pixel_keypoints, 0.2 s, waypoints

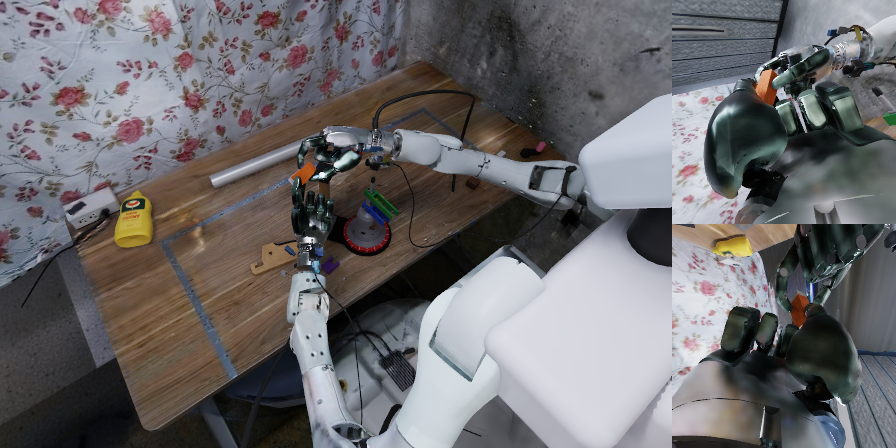R -64 -114 896, -67 70 -23, 67 71 23, 24, tips 43 -140 242, 43 -175 243, 37 -138 147, 59 -137 142, 72 -143 123. L -75 -105 903, 5 -85 -52, 23 -50 84, 34, tips -34 149 231, -32 194 230, -9 153 138, 12 156 132, 27 165 118. Camera 1002, 0 -59 -81

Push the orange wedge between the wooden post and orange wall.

R508369500468417503474428497 L466497500468426484464431516t504508497i502492498r500500500
